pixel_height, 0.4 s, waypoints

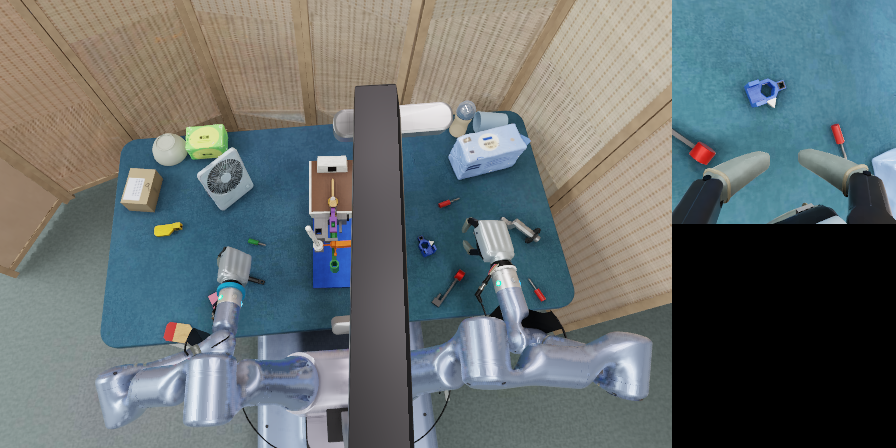R 337 1069 393, -38 87 32, -1 -35 94, 20, tips 3 77 130, 5 121 137, -7 87 84, -25 86 81, -44 91 80. L -294 1182 326, -32 95 7, 20 0 98, 32, tips -1 67 136, 1 122 144, 11 83 87, 29 84 82, 48 90 80. Camera 1253, 0 93 37, 100 1 0

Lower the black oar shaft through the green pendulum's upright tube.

R467236184501501497505t500501500i500499500r500500500 L234273066500500502499t500501500i500500500m500500500
